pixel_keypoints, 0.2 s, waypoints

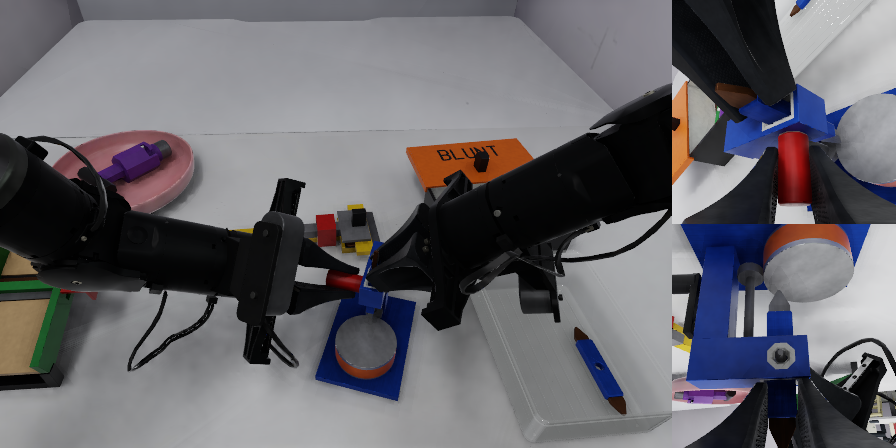R 46 41 415, -69 39 61, -27 64 -72, 16. L 6 54 442, 86 18 48, -19 98 -3, 15. Camera 427, 0 -74 -67

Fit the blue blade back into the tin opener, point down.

R670489498555538511544599483 L388559497503628496514543498
